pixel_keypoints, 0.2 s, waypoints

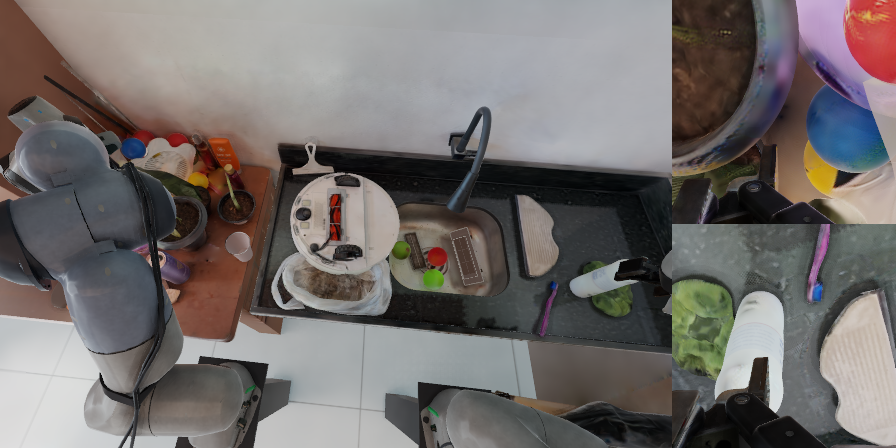R 652 130 672, 7 29 95, -90 -38 19, 75. L -609 -82 953, 17 50 85, -98 3 19, 81. Camera 949, 0 -44 -90

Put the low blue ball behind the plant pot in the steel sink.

R852579500824604499773575501 L280430544295468540324463536
